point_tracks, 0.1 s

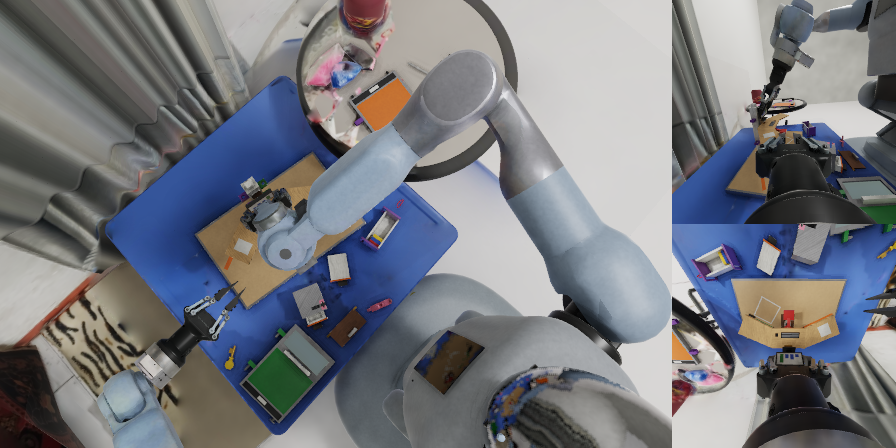R -158 -46 1130, -28 -25 93, -81 59 -9, 64. L -205 134 1116, 67 -67 32, 71 70 -3, 20. Camera 1304, 0 -15 -99
0: (270.7, 215.6, 1.019)
1: (277.5, 191.0, 1.134)
2: (245.3, 214.0, 1.127)
10: (195.1, 329.7, 1.078)
11: (245.1, 294.5, 1.116)
12: (231.7, 281.2, 1.117)

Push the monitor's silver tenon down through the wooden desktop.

0: (270.3, 215.3, 1.020)
1: (269.6, 195.8, 1.133)
2: (253.0, 207.5, 1.130)
10: (195.3, 329.7, 1.078)
11: (245.2, 294.5, 1.116)
12: (231.9, 281.2, 1.117)
